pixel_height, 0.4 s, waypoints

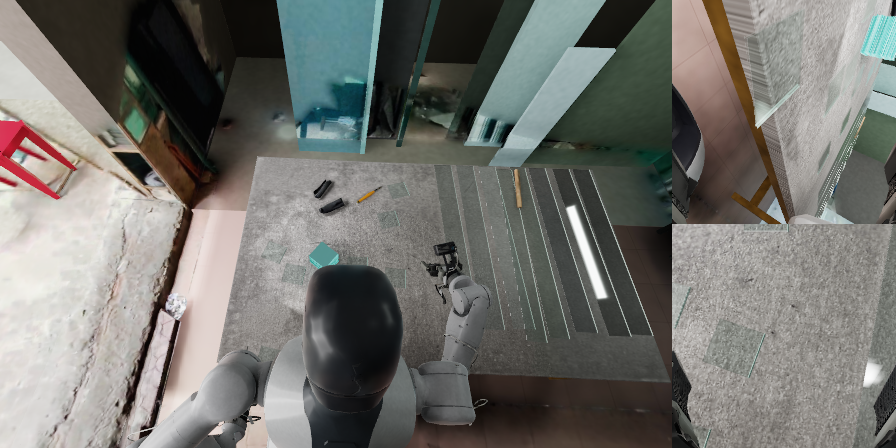R 383 1121 440, -17 59 79, 97 -1 22, 121. L -309 1335 29, 15 53 83, 10 -85 52, 121. Camera 1399, 0 89 46, 100 0 0

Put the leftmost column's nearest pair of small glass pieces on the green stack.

L256381056502501500460
